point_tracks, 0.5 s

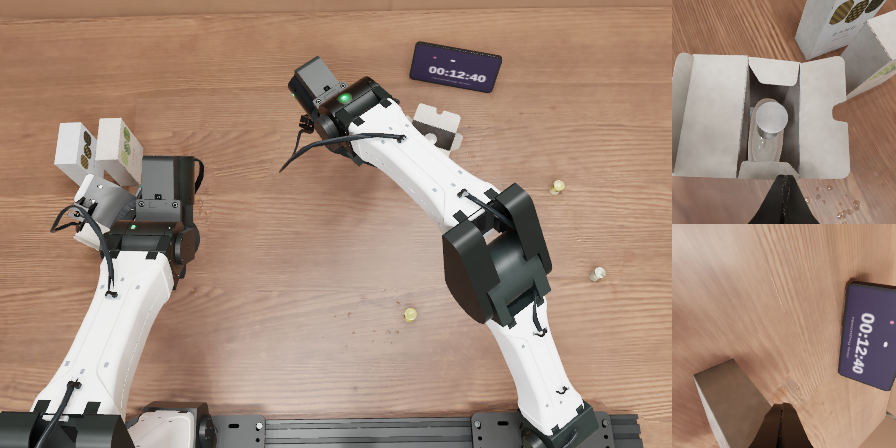R 81 -157 906, 40 -22 89, 25 -91 -33, 0. L -290 -5 826, -54 -13 83, 43 -89 14, 0. Camera 905, -1 -32 -95
0: (359.9, 130.3, 0.799)
1: (385.2, 131.1, 0.910)
2: (388.7, 118.9, 0.903)
10: (159.0, 231.9, 0.726)
11: (139.2, 214.1, 0.827)
12: (132.7, 226.5, 0.825)

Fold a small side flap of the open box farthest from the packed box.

0: (359.7, 128.7, 0.795)
1: (385.5, 128.9, 0.905)
2: (389.1, 116.7, 0.898)
